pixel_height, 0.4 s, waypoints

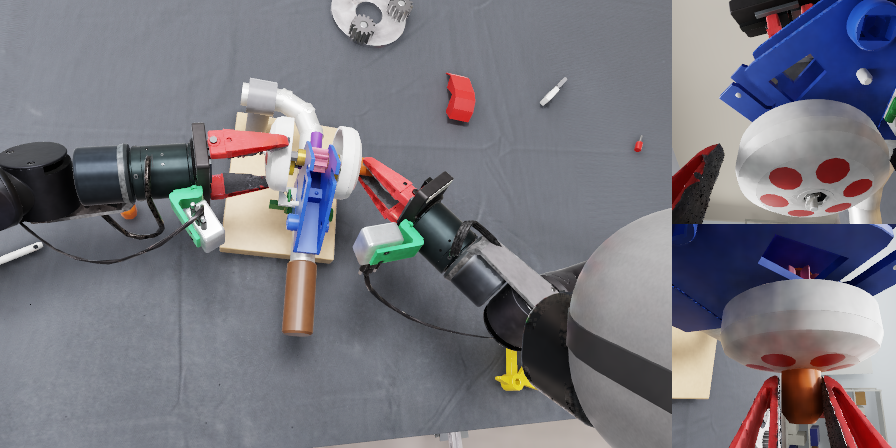R 169 515 256, -65 19 73, 1 -97 26, 20. L 48 514 253, 98 -1 19, 2 100 -3, 90. Camera 700, 22 92 33, 97 -24 0

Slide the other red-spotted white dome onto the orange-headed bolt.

R372172186500499501480 L258159183501498502501
